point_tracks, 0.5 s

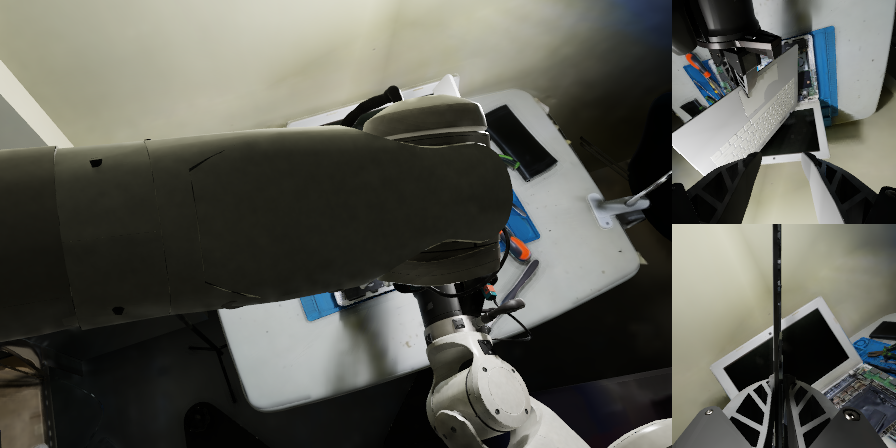R 120 3 712, -14 -83 54, 86 16 48, 5. L 57 -34 551, -2 -5 100, -99 10 -1, 34. Camera 860, 0 -42 -91
0: (442.8, 303.7, 0.647)
1: (414.0, 224.8, 0.706)
2: (427.8, 227.6, 0.718)
10: (404.9, 191.3, 0.431)
11: (363.8, 196.0, 0.550)
12: (412.6, 190.9, 0.551)

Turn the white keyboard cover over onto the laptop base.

0: (453.1, 305.0, 0.666)
1: (422.3, 230.2, 0.728)
2: (430.7, 233.9, 0.741)
10: (365.6, 198.5, 0.436)
11: (335.9, 203.9, 0.556)
12: (384.8, 197.3, 0.555)
